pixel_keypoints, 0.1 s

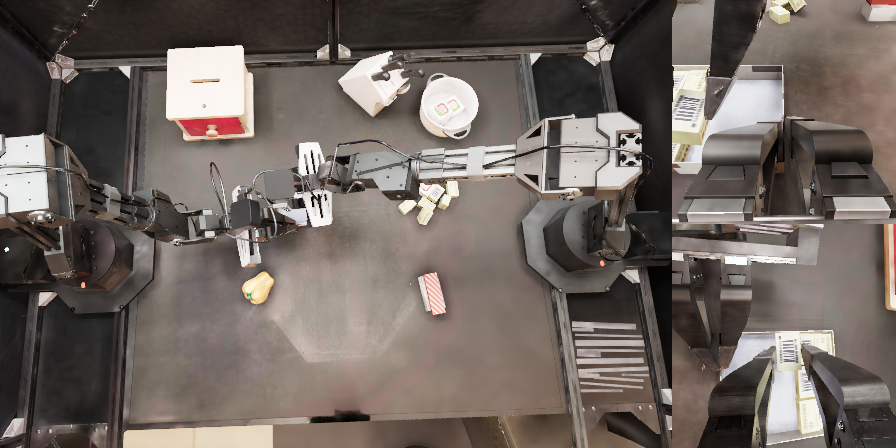R -98 -60 893, -63 10 77, -16 -99 0, 19. L -90 1 911, 89 -4 45, 15 96 -22, 1. Camera 917, 0 -22 -98

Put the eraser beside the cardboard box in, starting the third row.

R486441515452466516451448516 L396505500456506501455496499
